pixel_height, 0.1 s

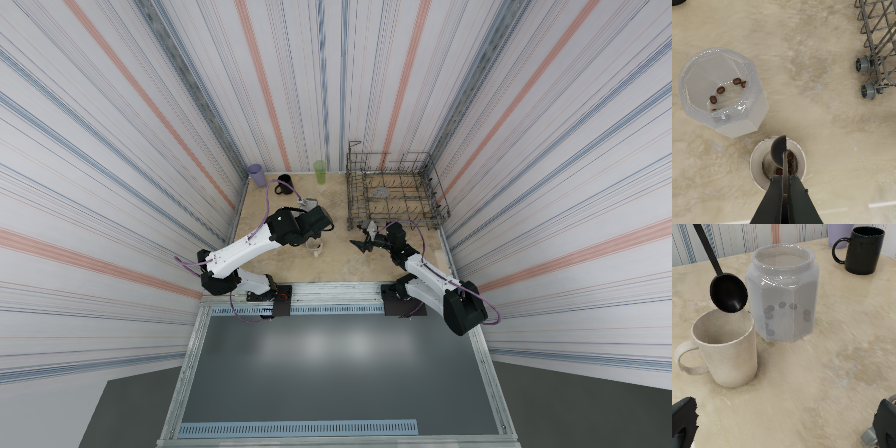R 82 776 388, -87 28 41, 43 1 90, 80. L -100 645 370, 5 76 64, 100 1 -9, 3. Camera 954, -1 87 49, 100 1 0

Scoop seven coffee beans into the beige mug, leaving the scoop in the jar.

R356234178500500500501 L298214344495517483497
